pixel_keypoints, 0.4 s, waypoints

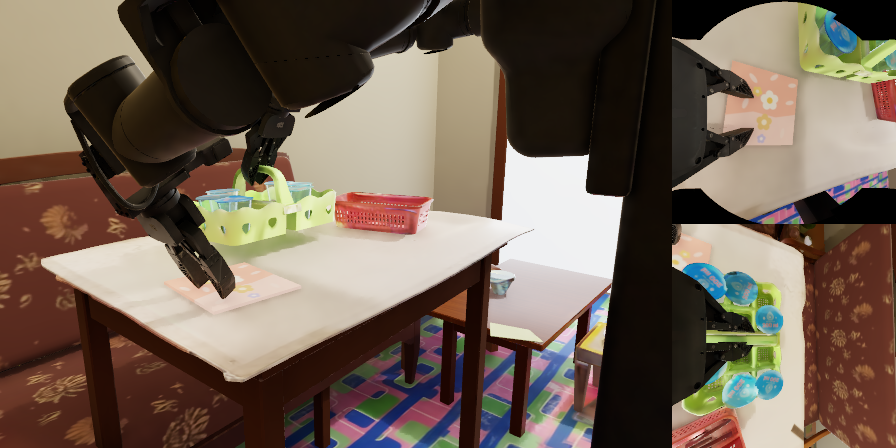R -167 -98 1014, -34 79 51, 67 -18 72, 17. L -183 93 733, 32 77 55, 74 16 -65, 61. Camera 272, -1 -97 -23

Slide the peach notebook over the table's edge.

R437354499417430506425429494 L368472539427574520383552545
